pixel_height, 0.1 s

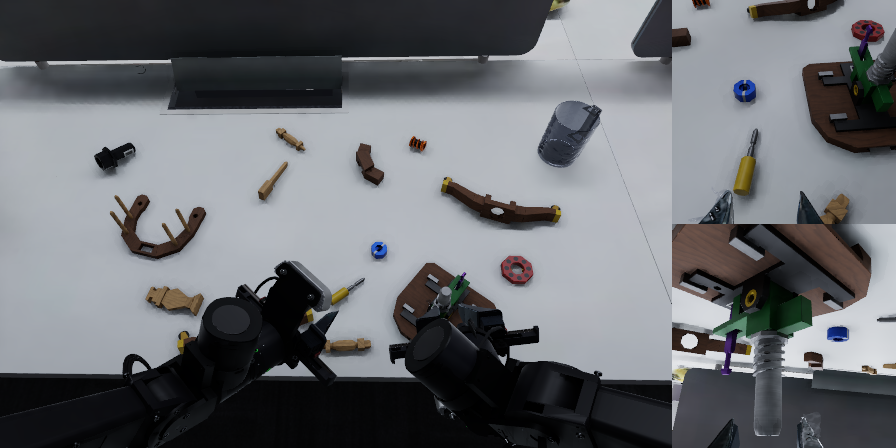R 133 594 243, 0 64 77, -99 9 -8, 30. L -35 606 254, 62 47 63, 71 1 -71, 30. Camera 707, -2 84 54, 100 3 0

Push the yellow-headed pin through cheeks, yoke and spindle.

R450312113500500500501 L327302088481502524502
